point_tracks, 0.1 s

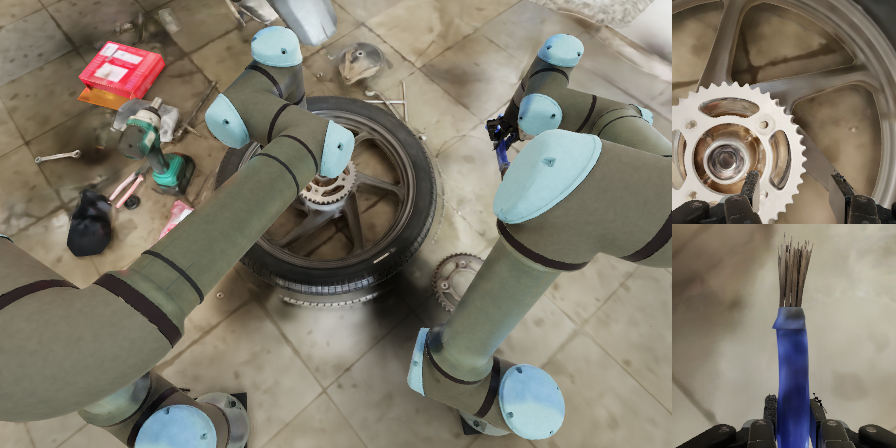R 453 -218 1007, 2 40 92, -100 -3 4, 24. L -90 -140 851, 1 44 90, -90 39 -18, 52. Camera 926, -2 -40 -92
0: (520.6, 115.1, 0.897)
1: (509.6, 144.6, 1.006)
2: (493.2, 144.2, 1.007)
10: (290.7, 128.5, 0.744)
11: (282.7, 169.1, 0.845)
12: (311.1, 158.1, 0.858)

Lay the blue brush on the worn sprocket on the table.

0: (523.2, 128.0, 0.853)
1: (506.7, 157.1, 0.963)
2: (498.9, 157.0, 0.964)
10: (290.8, 128.4, 0.744)
11: (282.6, 169.1, 0.845)
12: (311.3, 158.0, 0.858)
